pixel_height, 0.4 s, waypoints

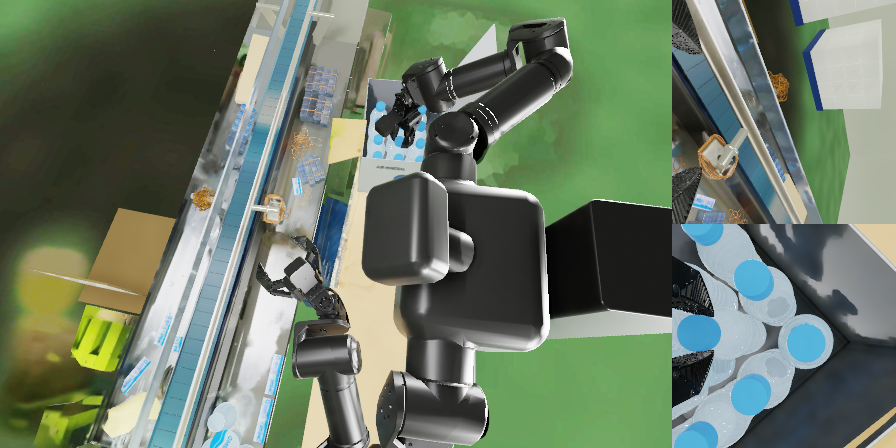R 218 1059 681, 1 100 0, -67 1 74, 32. L -162 867 249, -61 38 69, 75 0 67, 95. Camera 1242, 0 94 34, 100 0 0

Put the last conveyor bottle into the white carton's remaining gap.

R399142183500499501515 L272247375500500500499
